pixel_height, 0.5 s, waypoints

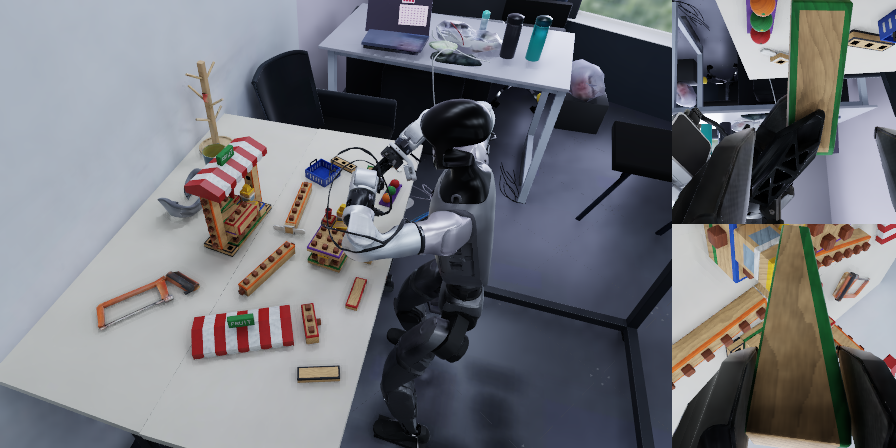R 99 800 1012, -70 60 -39, -19 -68 -70, 32. L 85 775 947, 15 65 74, -97 -5 24, 49. Camera 972, 0 70 72, 100 0 0

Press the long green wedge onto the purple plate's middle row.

R372177175505500502484 L367187182491507509501
